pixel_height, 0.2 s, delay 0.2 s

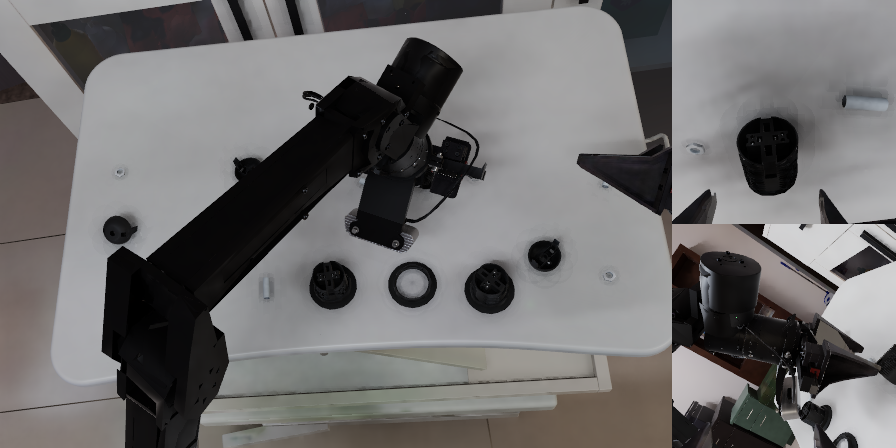R 152 670 350, -95 -3 32, 13 86 49, 49. L -14 786 425, 12 94 33, -93 -1 37, 54. Camera 849, -12 90 41, 99 13 0

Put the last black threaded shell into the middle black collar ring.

R591163179500500500501 L418167050500501500501
